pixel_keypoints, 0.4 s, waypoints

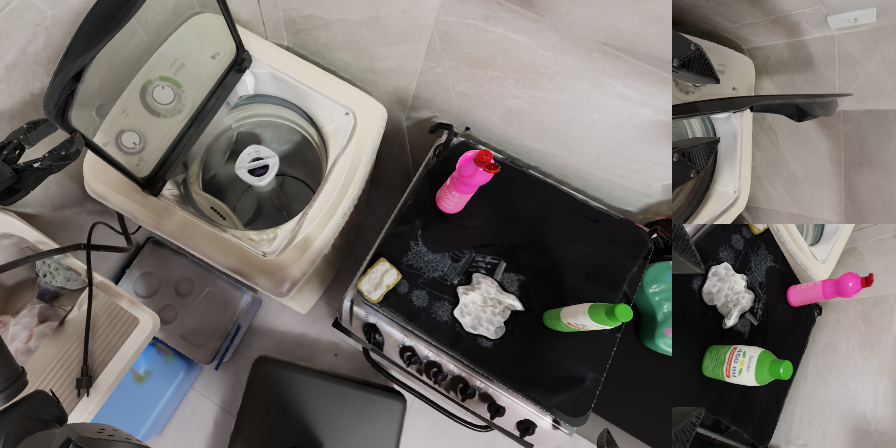R 452 288 596, -6 -63 78, 100 -8 1, 108. L -479 -164 704, 53 -69 49, 83 54 -15, 51. Camera 899, 0 -28 -96

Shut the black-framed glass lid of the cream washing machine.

L182419500259372504231342498
